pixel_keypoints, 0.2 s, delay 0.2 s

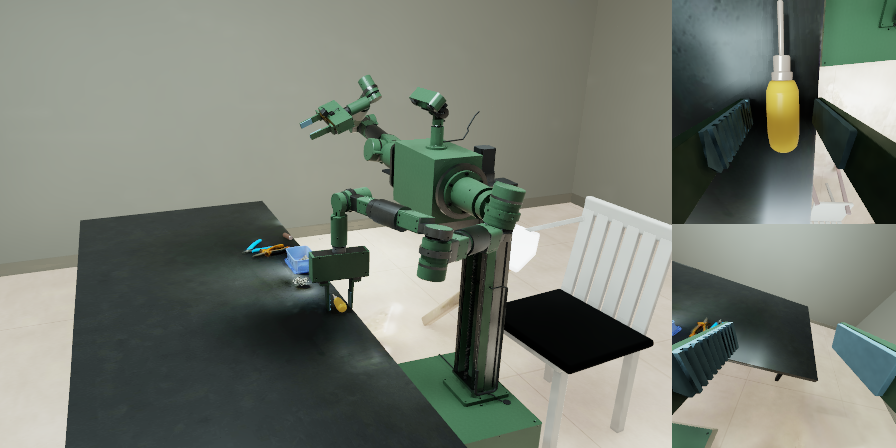R -100 -344 2269, -87 45 -18, -44 -55 71, 86. L 9 212 1661, 0 94 34, 96 -9 25, 55. Camera 785, 0 -94 -34

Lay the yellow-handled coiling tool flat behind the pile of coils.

R501340500 L503557500509617497498620503
